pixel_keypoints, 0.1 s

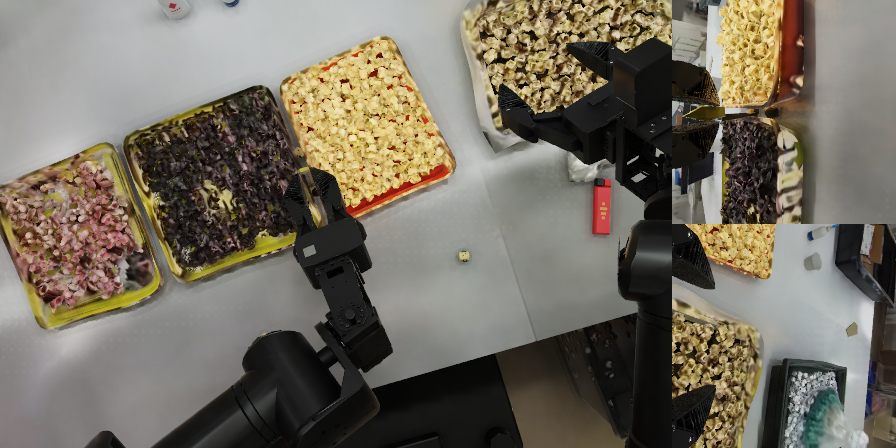R 247 -202 730, -36 -65 67, 86 -51 -2, 92. L -40 -63 787, -27 -72 64, -93 37 3, 15. Camera 847, -6 -8 -99

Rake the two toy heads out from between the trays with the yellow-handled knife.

L496529499466435499479427500
